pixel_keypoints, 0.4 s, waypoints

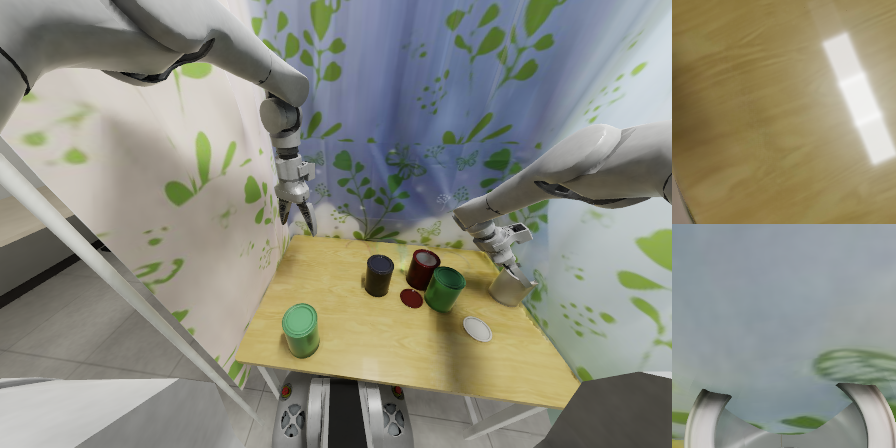R 661 173 711, 73 60 34, -10 58 -81, 113. L -127 11 659, 0 81 58, 87 29 -40, 119. Base. Camera 696, 0 -81 -58

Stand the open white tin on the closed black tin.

R665546498669555492690594505 L459457500
